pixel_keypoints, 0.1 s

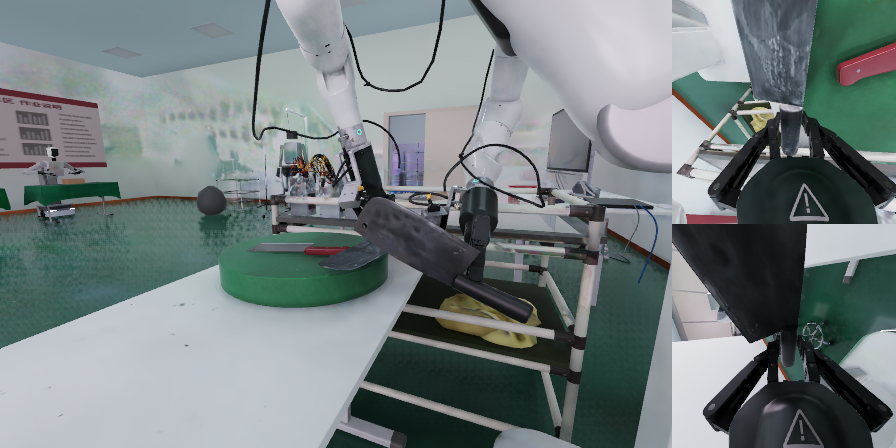R 227 97 515, -36 62 -70, 9 77 64, 31. L 123 33 828, 30 89 33, -81 6 59, 38. Camera 306, -2 -98 -19

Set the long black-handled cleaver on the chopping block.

R630510530627571554624582517 L521446498528509488535509517
